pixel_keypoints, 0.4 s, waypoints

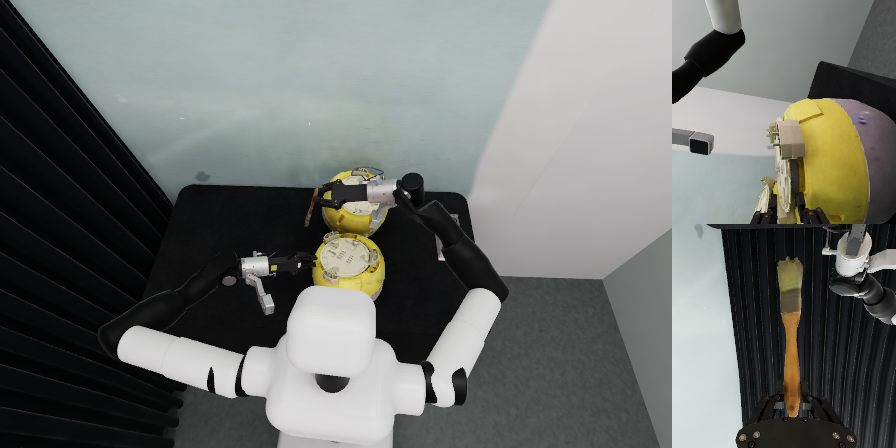R -51 -74 1086, -97 5 22, -8 85 -53, 18. L -69 116 1235, 96 -7 26, -13 71 69, 23. Camera 1346, 0 -53 -85

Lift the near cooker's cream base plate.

R525455500482455496481464505 L449561507487561504488549509
